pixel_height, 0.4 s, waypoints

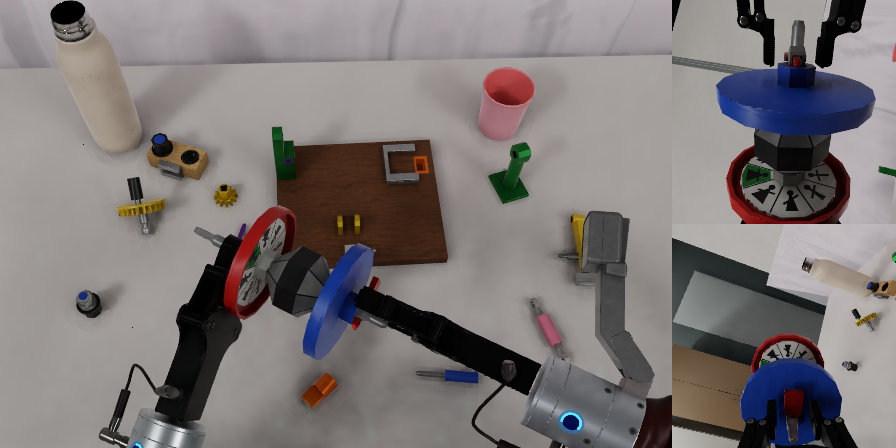R 29 536 243, -88 3 47, 18 94 28, 29. L -86 543 288, 32 -33 89, 18 94 29, 20. Camera 774, 0 86 51, 100 0 0

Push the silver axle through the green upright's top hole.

R402317238500500500501 L234258231500500500480
